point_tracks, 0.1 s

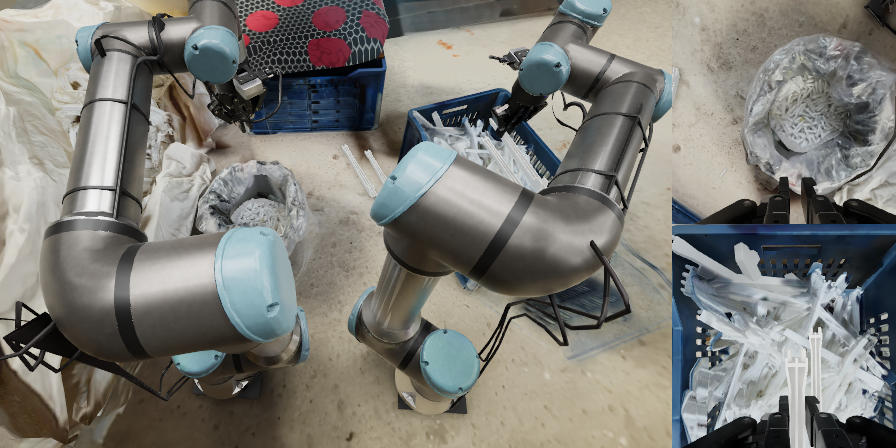R 408 -227 895, -4 45 89, 95 -27 18, 16. L -207 -226 840, -2 50 86, -79 52 -32, 14. Camera 953, 0 -52 -85
0: (529.4, 92.6, 0.788)
1: (497.9, 132.3, 0.892)
2: (510.9, 128.9, 0.898)
10: (233.5, 80.3, 0.736)
11: (238.5, 127.8, 0.834)
12: (251.4, 121.4, 0.845)

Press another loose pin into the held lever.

0: (514.6, 120.1, 0.855)
1: (489.6, 153.3, 0.960)
2: (496.4, 151.4, 0.964)
10: (233.5, 80.4, 0.736)
11: (238.5, 127.9, 0.835)
12: (251.5, 121.4, 0.845)
